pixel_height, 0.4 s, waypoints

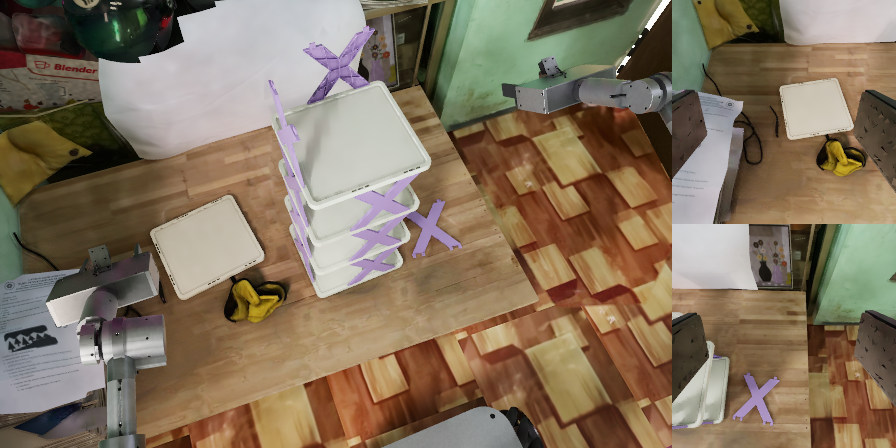R 387 801 750, -27 66 70, 93 -1 37, 78. L -392 839 375, -29 67 69, 93 4 36, 78. Base. Camera 1408, 0 88 47, 100 0 0

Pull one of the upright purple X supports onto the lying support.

R525084607500500500500 L114260570500500500500 B520496500
